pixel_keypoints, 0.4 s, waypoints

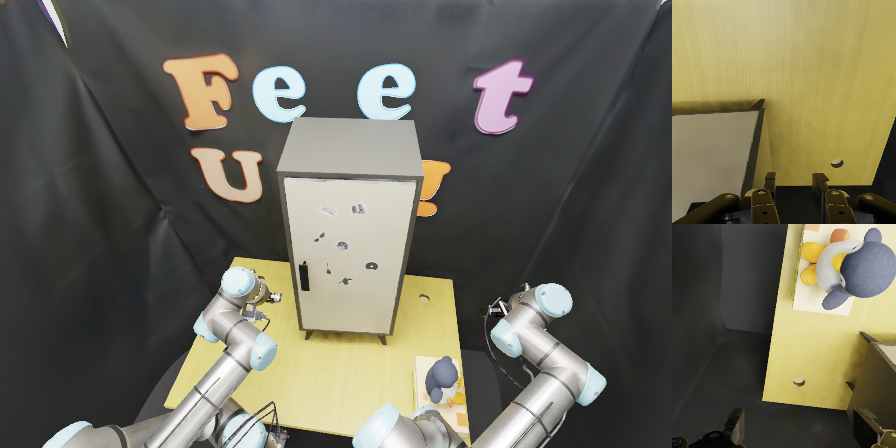R 501 277 1103, 0 34 94, -100 2 0, 88. L -232 249 1180, 5 34 94, -99 -10 9, 34. Camera 1500, -1 -73 -68

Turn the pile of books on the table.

R677619601664619602642640569 L464653555466658547471658551
